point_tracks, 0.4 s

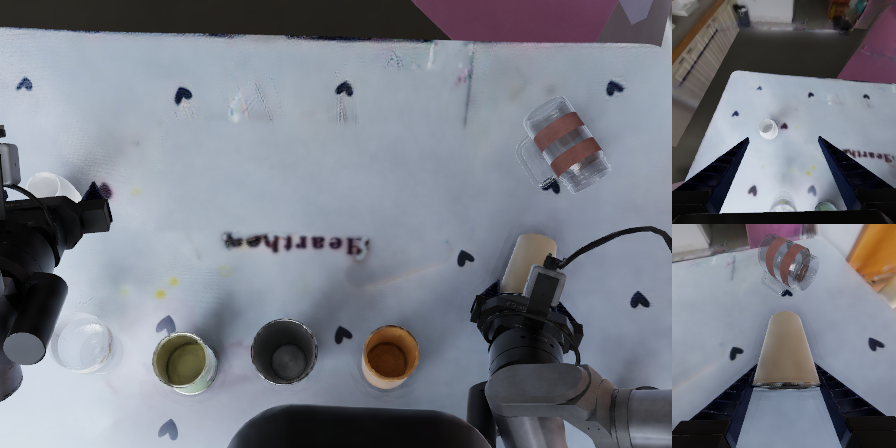R 265 95 1116, 20 -48 85, 96 27 -8, 78. L -339 -38 941, -8 -51 86, 99 -10 3, 103. Camera 1130, 0 -29 -96
0: (525.8, 345.0, 1.014)
1: (491.7, 282.7, 1.120)
2: (560.5, 302.1, 1.112)
10: (21.7, 245.5, 0.838)
11: (100.5, 186.3, 0.943)
12: (-4.6, 196.3, 0.939)

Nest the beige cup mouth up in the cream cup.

0: (526.3, 344.4, 1.014)
1: (506.3, 286.5, 1.119)
2: (546.7, 297.8, 1.114)
10: (21.8, 245.5, 0.838)
11: (100.8, 186.4, 0.943)
12: (-4.6, 196.4, 0.939)
